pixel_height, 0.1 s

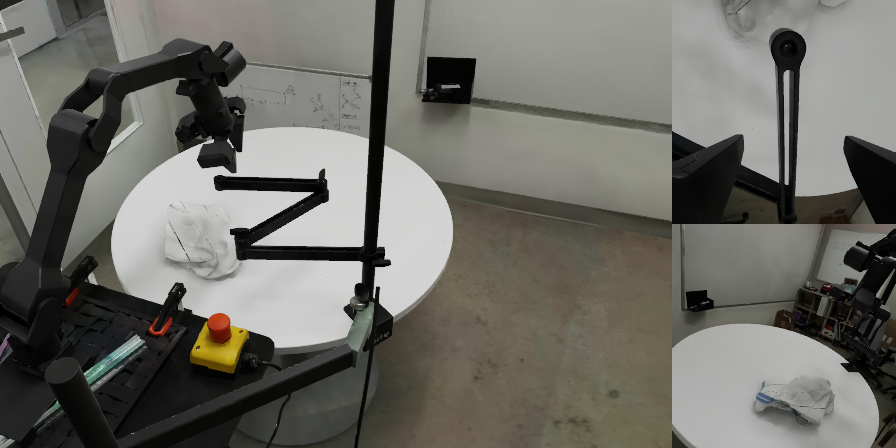R -204 635 957, 22 97 13, 6 -15 99, 61. Camera 937, 1 65 76, 100 -1 0

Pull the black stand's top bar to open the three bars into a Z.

R234154313500500501499
